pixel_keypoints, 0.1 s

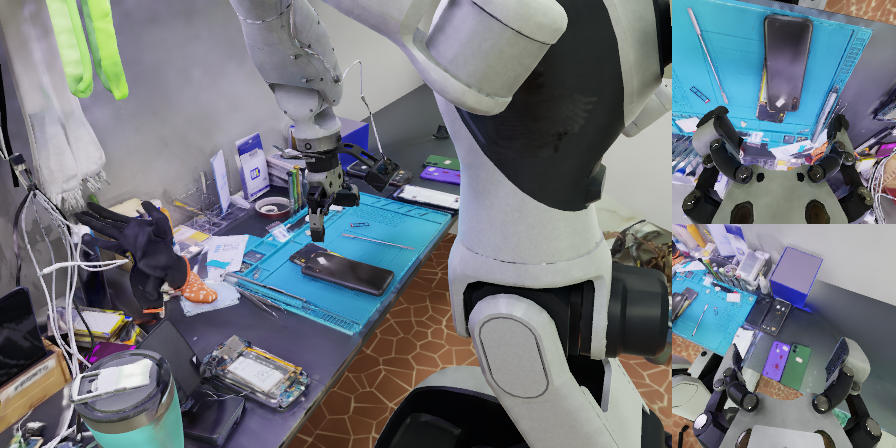R 277 -387 1233, -81 45 37, 12 -49 86, 120. L -3 2 900, 17 89 43, -37 46 -81, 120. Camera 549, 0 -87 -49

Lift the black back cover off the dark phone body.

L489413501485530512510484495
